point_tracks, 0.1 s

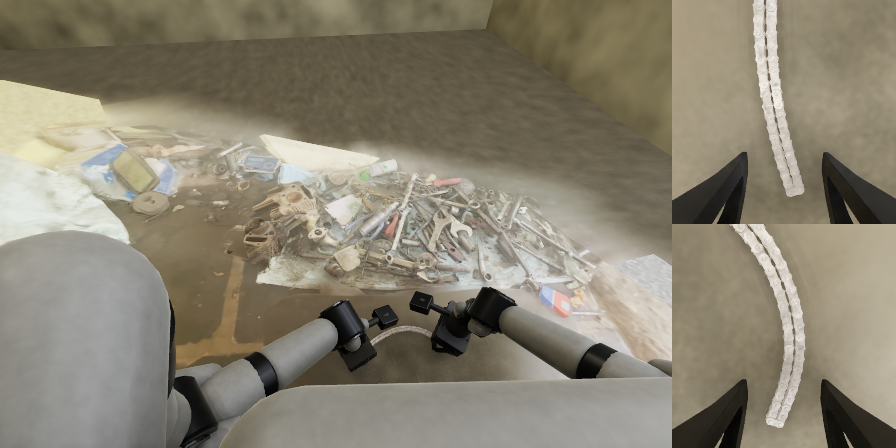R 246 274 784, -18 62 76, 51 -60 61, 46. L 51 297 764, 23 60 76, 46 62 -63, 47. Base. Camera 765, -1 -70 -71
0: (464.3, 319.6, 0.693)
1: (435.3, 351.6, 0.764)
2: (444.3, 328.7, 0.805)
10: (347.5, 334.5, 0.673)
11: (365.7, 365.8, 0.743)
12: (350.9, 340.4, 0.786)
base: (0.000, 0.000, 0.000)

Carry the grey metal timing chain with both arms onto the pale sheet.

0: (463.8, 319.7, 0.693)
1: (434.6, 351.8, 0.764)
2: (443.9, 328.2, 0.805)
10: (347.2, 334.5, 0.673)
11: (365.5, 365.9, 0.743)
12: (350.6, 340.3, 0.786)
base: (0.000, 0.000, -0.002)
